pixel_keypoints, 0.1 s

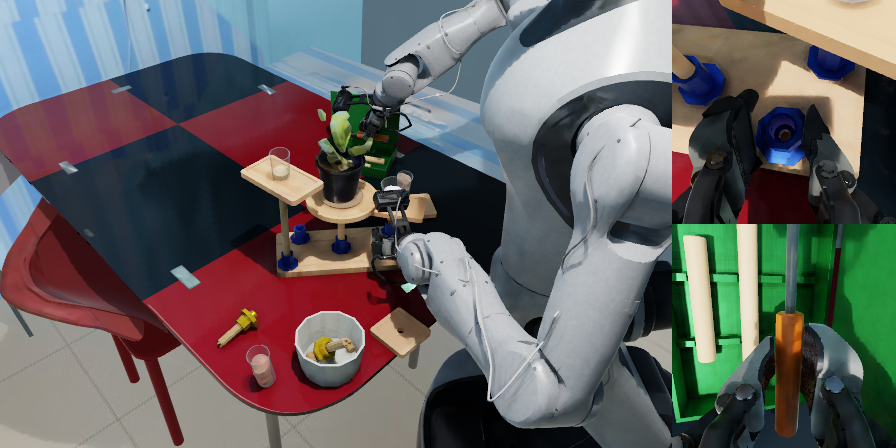R 84 -246 1528, -31 46 83, 26 -80 54, 17. L 107 38 1205, -27 -12 96, 96 -11 26, 28. Camera 851, 0 -78 -63

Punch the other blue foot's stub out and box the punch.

R544335511528378515529371508 L569541502552526499543527505
